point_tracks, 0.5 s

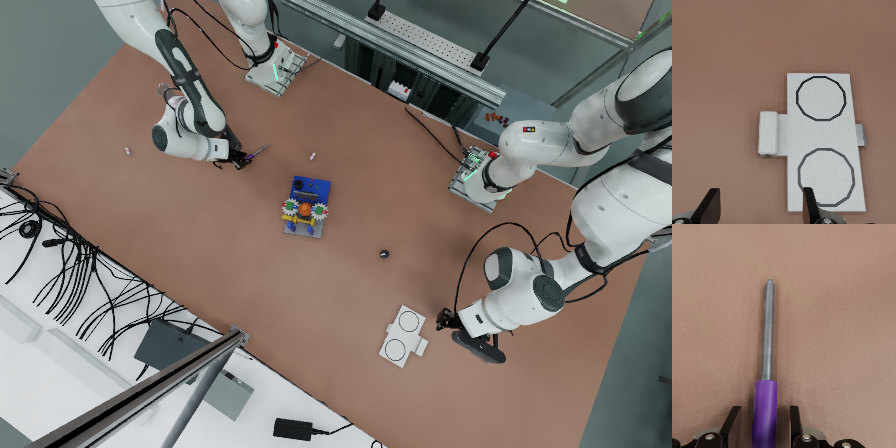R -376 -275 1028, 37 -9 93, 60 79 -16, 36. L 347 336 766, -23 58 78, -87 -48 10, 58. Camera 971, -1 -19 -98
0: (223.3, 153.2, 0.917)
1: (242.5, 153.2, 1.033)
2: (249.7, 163.2, 1.024)
10: (473.3, 321.2, 0.673)
11: (436.2, 325.4, 0.770)
12: (459.3, 338.5, 0.762)

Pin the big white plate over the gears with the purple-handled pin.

0: (223.3, 152.9, 0.917)
1: (242.4, 153.1, 1.033)
2: (249.6, 162.9, 1.024)
10: (472.8, 326.0, 0.671)
11: (435.7, 330.1, 0.768)
12: (458.8, 343.1, 0.760)
